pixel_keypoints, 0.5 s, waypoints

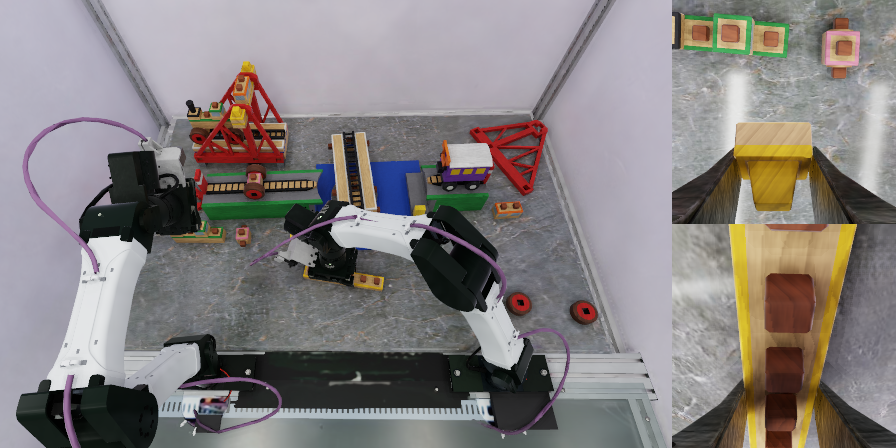R 30 127 884, 2 50 86, 19 -85 49, 31. L -300 -10 761, -1 -18 98, 100 -6 0, 31. Camera 850, -3 -49 -87

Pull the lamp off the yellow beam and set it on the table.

R512546498510600491514558505 L329510500364492500345494500
